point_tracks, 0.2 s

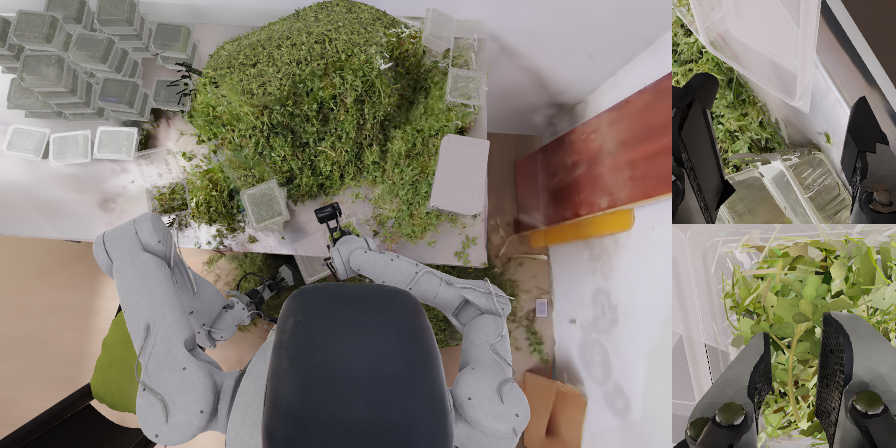R 15 46 1082, -12 -13 98, 93 -36 7, 20. L -143 149 1064, 61 -43 66, -53 40 75, 49. Camera 1135, -1 -19 -98
0: (347.3, 247.6, 0.964)
1: (334.9, 242.0, 1.081)
2: (347.5, 237.2, 1.083)
10: (255.8, 298.5, 0.985)
11: (281.9, 278.6, 1.090)
12: (292.3, 271.7, 1.039)

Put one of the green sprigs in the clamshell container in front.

0: (347.3, 249.2, 0.968)
1: (335.6, 243.3, 1.085)
2: (346.7, 238.9, 1.087)
10: (255.7, 298.5, 0.985)
11: (281.8, 278.7, 1.091)
12: (292.3, 271.7, 1.038)
